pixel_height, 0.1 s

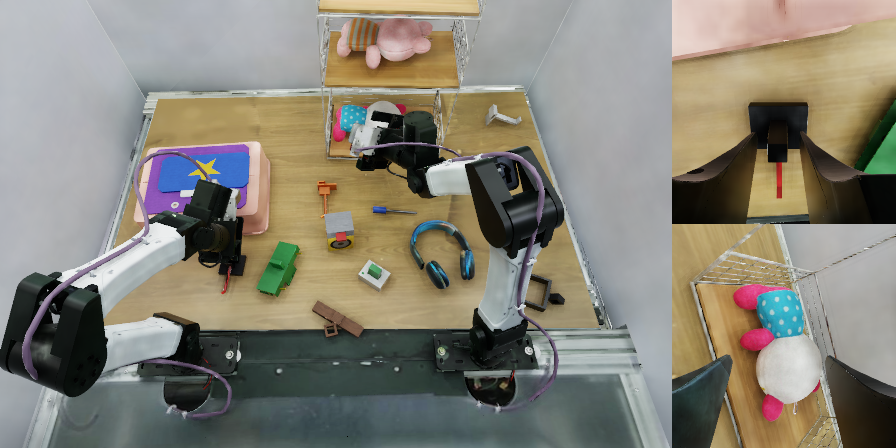R 68 738 663, -66 27 70, 30 -77 57, 82. L -262 821 380, 3 91 41, 100 0 -7, 36. Camera 861, -2 87 49, 100 2 0

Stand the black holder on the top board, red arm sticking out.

R371133123500500500501 L229256040500500500495
